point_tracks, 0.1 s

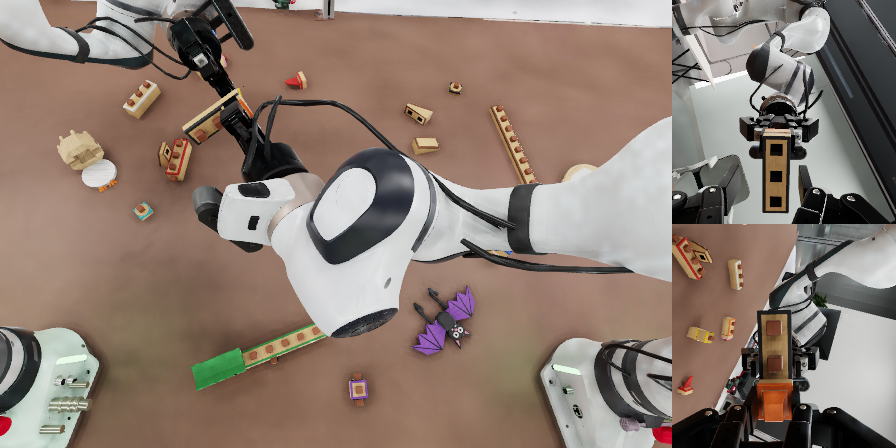R -138 -157 525, -47 -72 52, -33 -41 -85, 31. L -182 -215 575, 46 72 -53, -33 -42 -85, 53. Camera 790, 3 -37 -93
0: (270.9, 167.7, 0.463)
1: (248.9, 125.8, 0.547)
2: (229.2, 102.2, 0.503)
10: (200.3, 51.4, 0.638)
11: (205.4, 69.1, 0.544)
12: (233.3, 103.4, 0.606)

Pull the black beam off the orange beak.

0: (269.0, 168.3, 0.464)
1: (241.9, 119.9, 0.536)
2: (234.1, 110.6, 0.518)
10: (199.8, 51.9, 0.634)
11: (205.7, 69.8, 0.540)
12: (233.9, 104.2, 0.603)
